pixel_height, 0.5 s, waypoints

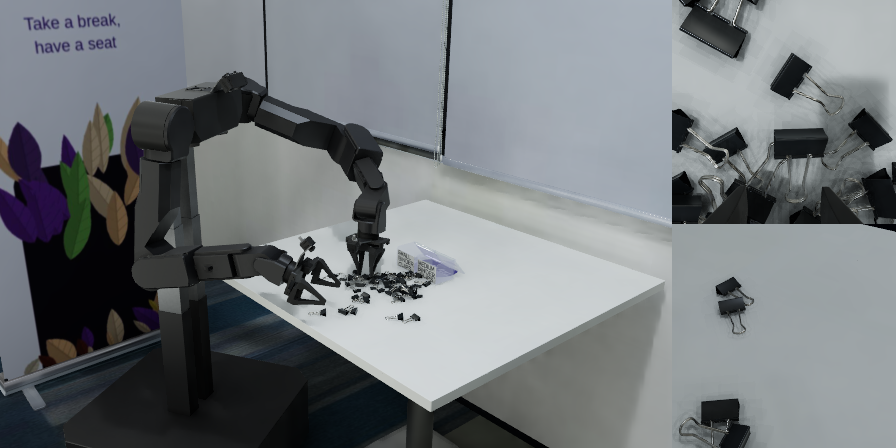R -17 733 1538, 88 34 -32, -34 0 -94, 99. L 78 762 1723, -5 99 -14, -89 1 45, 31. Camera 802, 0 34 94, 100 0 0

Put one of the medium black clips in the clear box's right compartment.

R329291071 L363277026500501500501
